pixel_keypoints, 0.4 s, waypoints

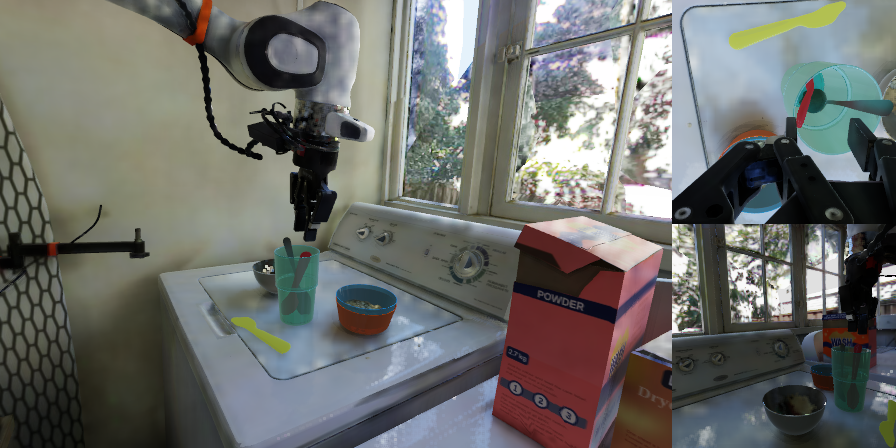R -56 11 605, -16 93 32, -47 -36 81, 39. Camera 301, 5 -99 -16

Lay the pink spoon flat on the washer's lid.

R479437515477543519464525509
